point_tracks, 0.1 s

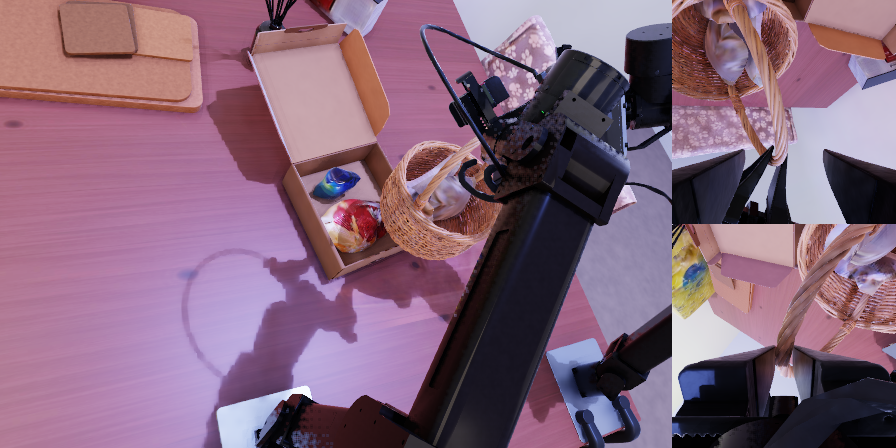R 226 -134 666, -94 7 33, 15 96 22, 14. L 186 -105 610, 6 -26 96, -55 -82 -19, 60. Camera 743, 36 -41 -84
0: (605.5, 110.1, 0.626)
1: (504.1, 110.6, 0.662)
2: (506.1, 136.4, 0.670)
10: (515.5, 149.3, 0.494)
11: (471.1, 109.9, 0.602)
12: (503.2, 165.5, 0.617)

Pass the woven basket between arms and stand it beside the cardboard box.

0: (611.6, 107.4, 0.619)
1: (509.4, 111.1, 0.652)
2: (510.1, 126.5, 0.656)
10: (513.8, 146.5, 0.504)
11: (471.3, 107.4, 0.612)
12: (502.3, 161.1, 0.627)
